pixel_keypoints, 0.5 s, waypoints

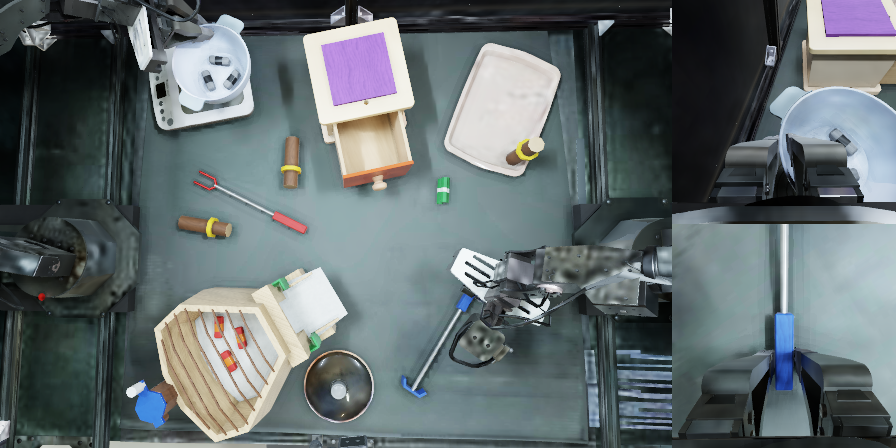R 234 115 675, -12 30 95, -84 -54 6, 15. L -204 -301 610, 74 -13 66, 23 97 -6, 3. Camera 702, -3 -9 -100

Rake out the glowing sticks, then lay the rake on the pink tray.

R682590446647611456636600455 L321161447405218457405200455
